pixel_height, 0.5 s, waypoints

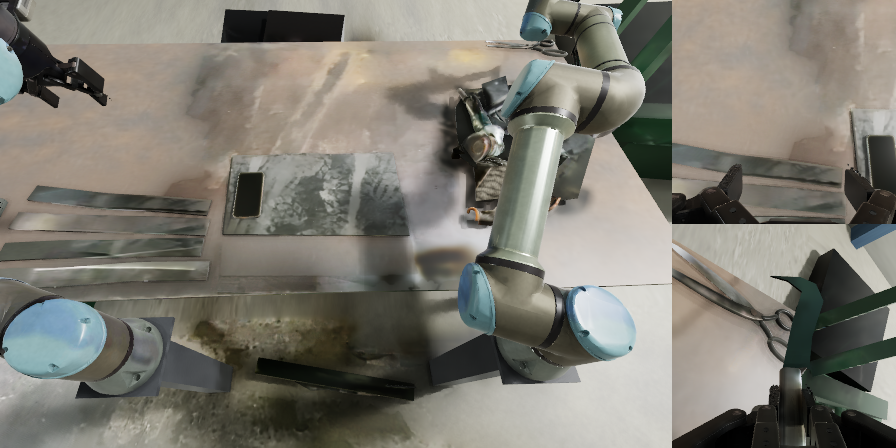R 729 587 1097, 59 70 40, 72 -68 14, 21. L -484 421 510, -2 95 31, 100 0 4, 87. Camera 749, 1 87 50, 100 -1 0

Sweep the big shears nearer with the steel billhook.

R584031165491502494479 L082102328500500500501
